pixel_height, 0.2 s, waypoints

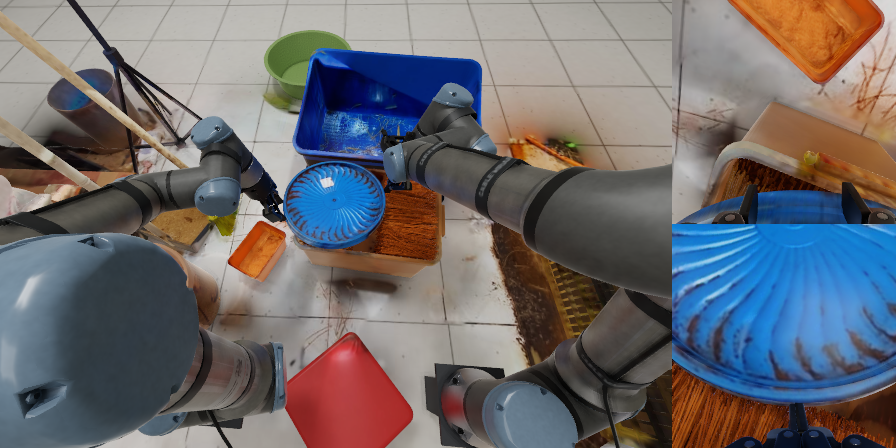R 138 701 465, -36 92 -16, -21 8 97, 0. L -179 695 393, 26 97 -3, -22 9 97, 61. Camera 1015, -2 89 45, 100 3 0

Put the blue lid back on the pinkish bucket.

R380191316500497501500 L275214321501497500499
